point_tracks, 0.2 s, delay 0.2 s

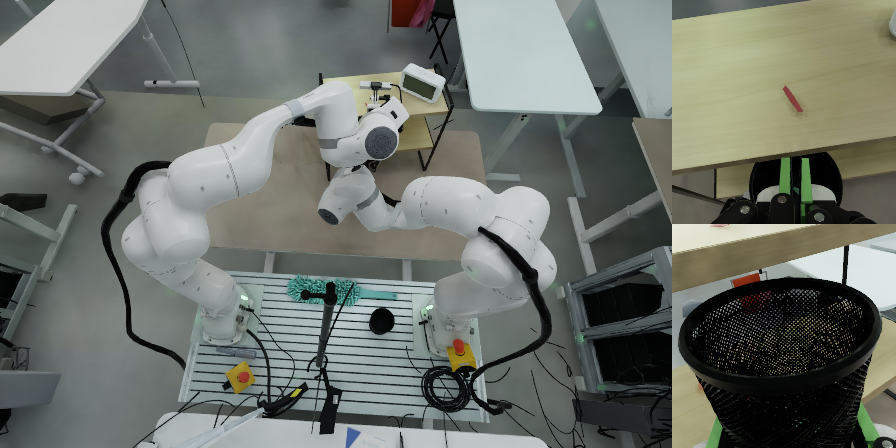R 104 -272 1127, 39 -73 56, 92 36 -17, 80. L 102 -315 989, 2 -44 90, 100 2 -1, 5. Camera 1139, 0 -42 -91
0: (353.6, 167.5, 1.060)
1: (352.8, 140.8, 1.135)
2: (379.7, 150.0, 1.118)
10: (373.2, 126.9, 0.881)
11: (373.9, 120.2, 0.989)
12: (365.7, 120.1, 0.989)

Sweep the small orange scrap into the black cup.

0: (353.7, 167.5, 1.060)
1: (358.2, 142.7, 1.132)
2: (374.1, 148.1, 1.122)
10: (372.0, 126.6, 0.890)
11: (375.5, 116.2, 0.992)
12: (362.7, 116.1, 0.993)
